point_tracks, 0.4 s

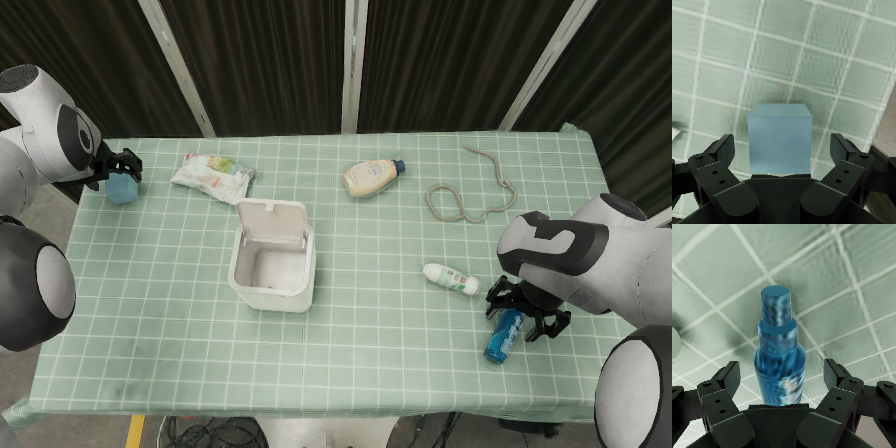R 345 200 848, -22 69 69, 84 49 -22, 74. L -489 -93 956, 1 40 92, -98 21 -8, 85. Camera 884, 0 -40 -92
0: (543.8, 289.4, 0.765)
1: (488.3, 312.0, 0.858)
2: (532.4, 337.9, 0.838)
10: (88.2, 152.7, 0.846)
11: (93.1, 187.0, 0.952)
12: (140.9, 177.7, 0.960)

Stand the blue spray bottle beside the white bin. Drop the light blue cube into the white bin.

0: (543.8, 289.4, 0.765)
1: (498.5, 318.0, 0.854)
2: (521.8, 331.6, 0.842)
10: (88.2, 152.7, 0.846)
11: (103.4, 185.0, 0.954)
12: (130.7, 179.7, 0.959)
